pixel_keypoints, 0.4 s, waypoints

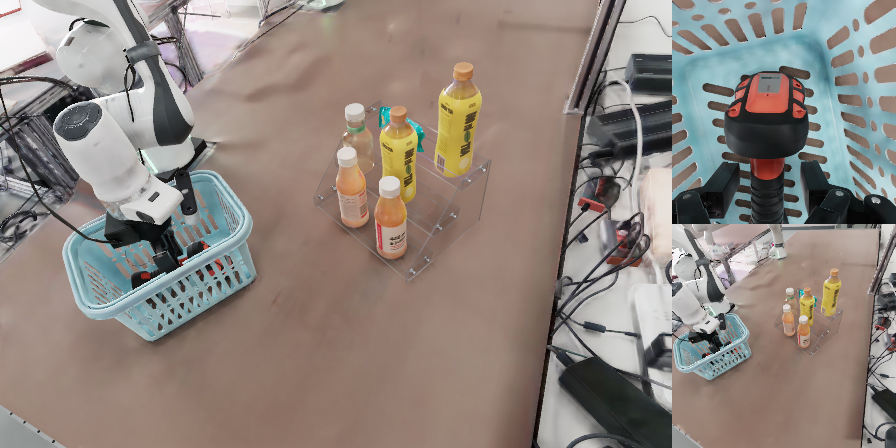R -319 84 868, 13 64 75, 37 67 -64, 52. Camera 748, -12 -64 -76

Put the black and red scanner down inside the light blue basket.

R294454408322498423327542414
